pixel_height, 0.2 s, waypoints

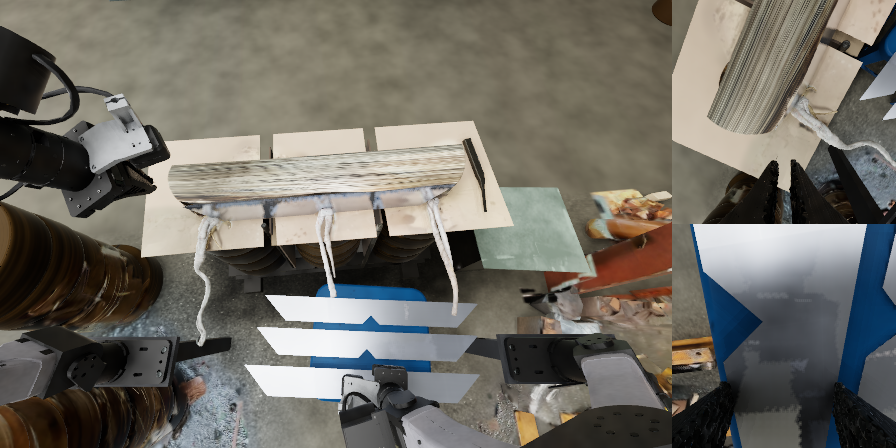R 105 700 -128, -1 100 5, 7 -5 100, 59. L -285 362 195, 21 95 25, 49 12 -86, 10. Camera 1065, 0 94 35, 100 0 0

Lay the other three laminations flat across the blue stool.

R384385357500500497497 L145186704500500499499
